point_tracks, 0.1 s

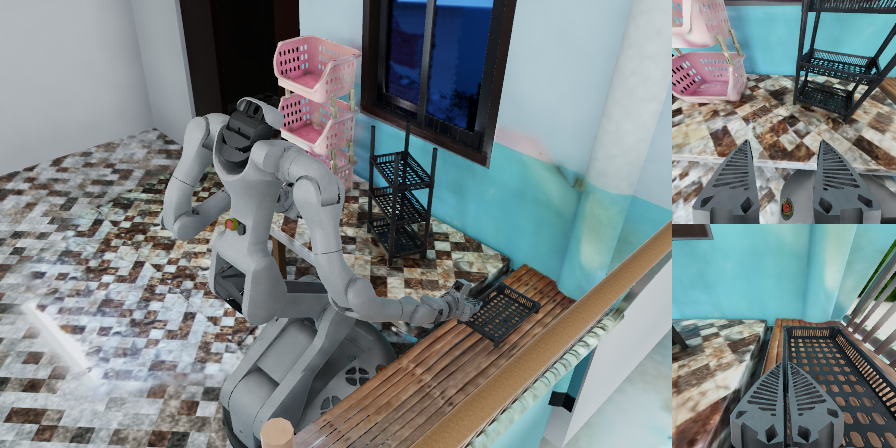R 489 276 2055, 63 4 78, 70 40 -59, 6. L -101 -23 2301, 50 30 81, 71 40 -58, 119. Base. Camera 1469, 0 -83 -56
0: (460.7, 305.7, 1.962)
1: (473.7, 301.6, 2.063)
2: (480.0, 305.2, 2.048)
10: (292.8, 208.2, 2.203)
11: (322.5, 225.1, 2.260)
12: (298.2, 211.1, 2.341)
base: (0.000, 0.000, 0.000)

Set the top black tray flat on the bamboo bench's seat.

0: (461.5, 311.7, 1.973)
1: (475.5, 308.0, 2.072)
2: (480.2, 310.8, 2.060)
10: (292.9, 208.2, 2.203)
11: (322.5, 225.2, 2.260)
12: (298.2, 211.2, 2.341)
base: (0.000, 0.000, 0.001)
